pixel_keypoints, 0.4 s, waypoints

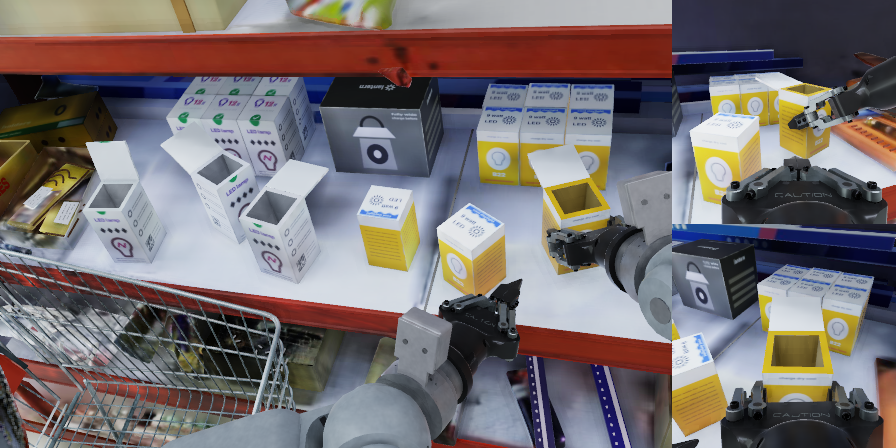R 292 4 836, -2 -17 98, 97 -23 -2, 54. L 213 70 788, 61 -41 67, 79 30 -53, 0. Camera 704, -19 -70 -69

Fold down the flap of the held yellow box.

R842547462739559447778515473 L660619538710548535694540535
